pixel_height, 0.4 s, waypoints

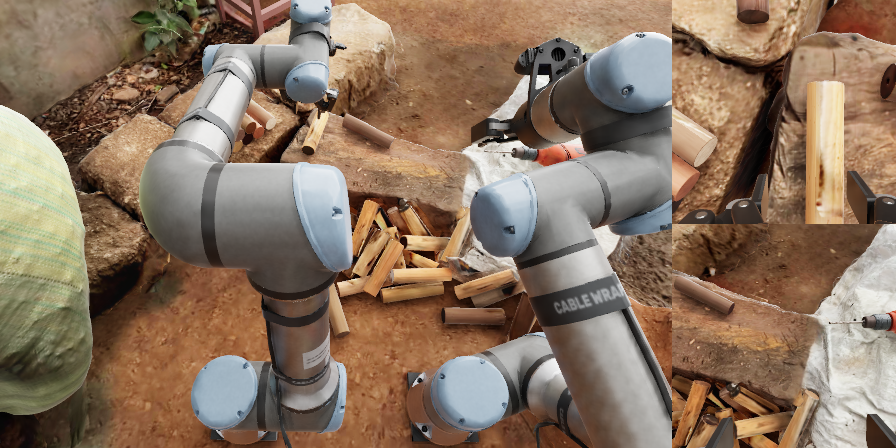R 295 524 472, 1 87 50, 100 -1 -1, 88. L -70 726 751, -8 98 17, 97 12 -20, 57. Camera 964, 0 86 50, 100 0 0

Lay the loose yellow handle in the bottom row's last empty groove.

L316130169500506498499
